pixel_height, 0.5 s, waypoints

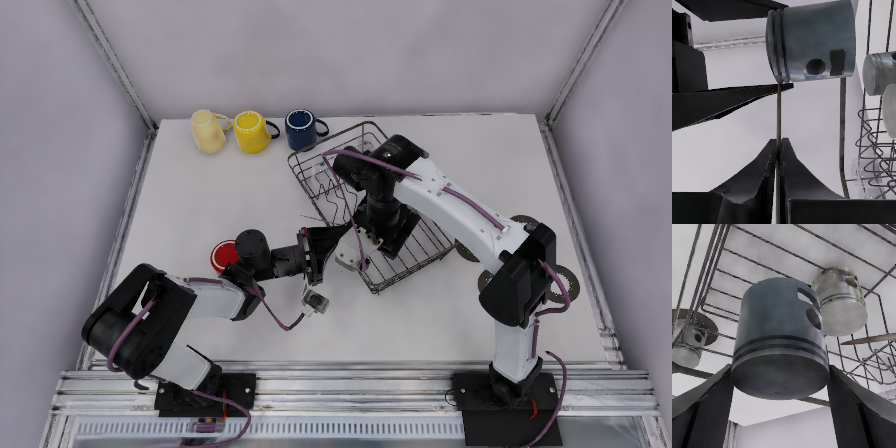R 81 758 436, 0 100 1, -84 -1 54, 58. L -12 760 424, 98 1 20, -3 99 11, 2. Camera 954, -3 86 51, 100 3 0

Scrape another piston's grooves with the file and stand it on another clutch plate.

R390228195500510499459 L342234192497500500498
